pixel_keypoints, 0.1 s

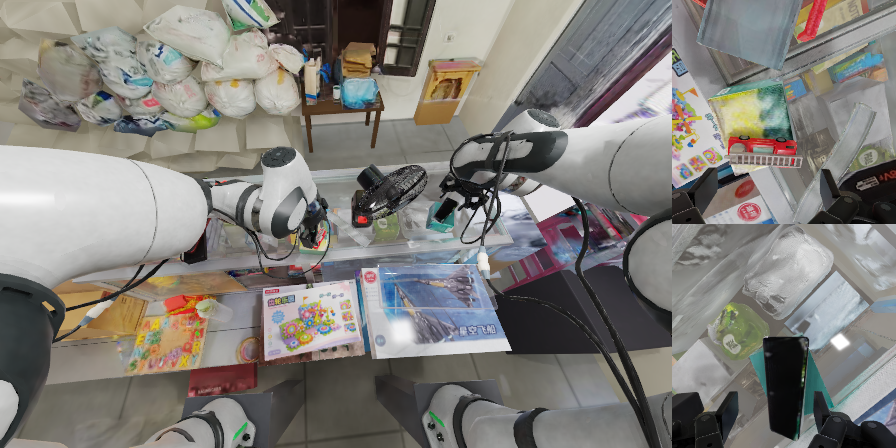R 394 -75 791, -9 41 91, 75 63 -21, 68. L -51 27 751, 17 45 88, 32 -87 38, 89. Camera 767, 0 -50 -87

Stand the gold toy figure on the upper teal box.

R653433399613452416640480410 L465481389481484414470537402
